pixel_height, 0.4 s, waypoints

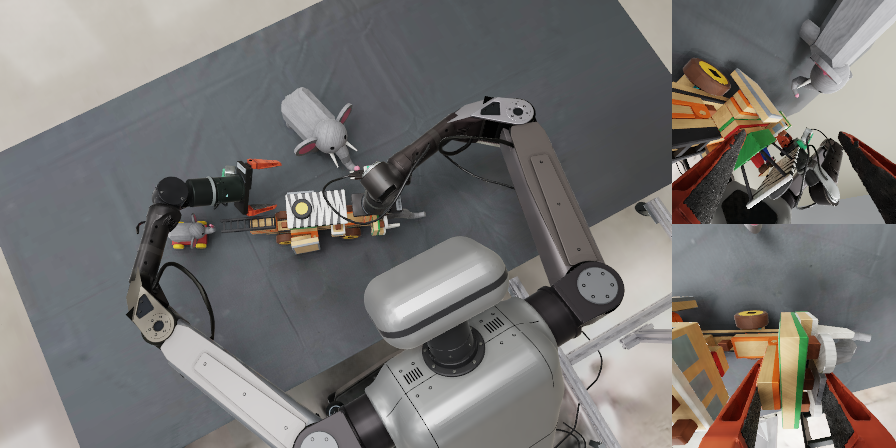R 86 1166 271, 1 100 1, 100 -1 8, 47. L -144 1117 322, 83 51 24, 15 -61 78, 97. Camera 1281, 0 98 21, 100 0 0

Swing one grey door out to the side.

R374213115500500500487 L276186162500500500502
